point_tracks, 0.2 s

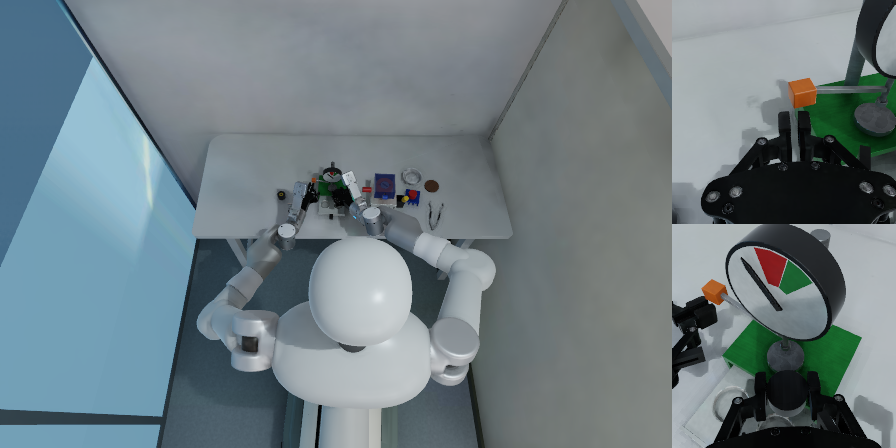R 10 -120 1450, -44 -45 77, 86 -45 23, 31. L -96 -145 1463, 28 -75 60, 96 26 -13, 5. Camera 1303, 0 -47 -89
0: (353.8, 205.6, 1.357)
1: (332.9, 195.3, 1.444)
2: (344.4, 189.6, 1.456)
10: (300.4, 209.0, 1.391)
11: (314.1, 187.0, 1.461)
12: (308.0, 185.4, 1.465)

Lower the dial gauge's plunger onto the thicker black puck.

0: (353.6, 205.3, 1.355)
1: (333.8, 194.3, 1.443)
2: (342.9, 189.8, 1.452)
10: (302.2, 206.7, 1.396)
11: (315.8, 184.8, 1.466)
12: (310.0, 183.3, 1.469)
